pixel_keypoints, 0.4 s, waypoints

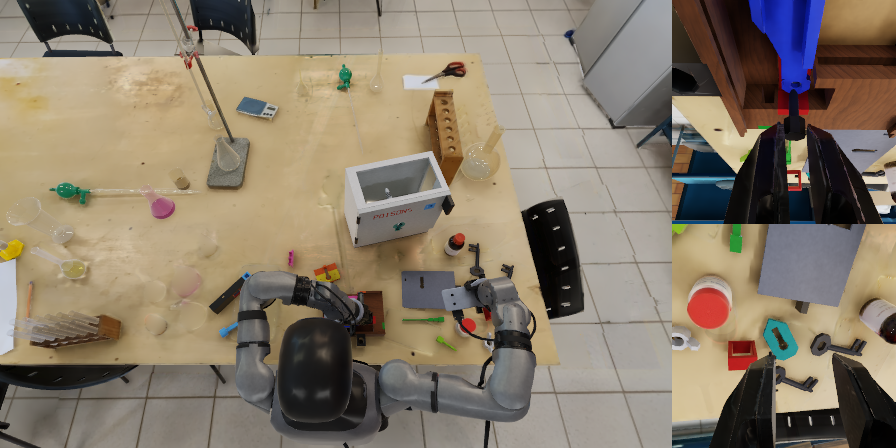R 333 172 870, 4 20 98, -20 -96 20, 31. L 89 255 949, 51 37 78, -2 -90 44, 11. Camera 1024, -1 -44 -90

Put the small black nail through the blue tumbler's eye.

R652603500636617501630590499 L512629512531635508532647514
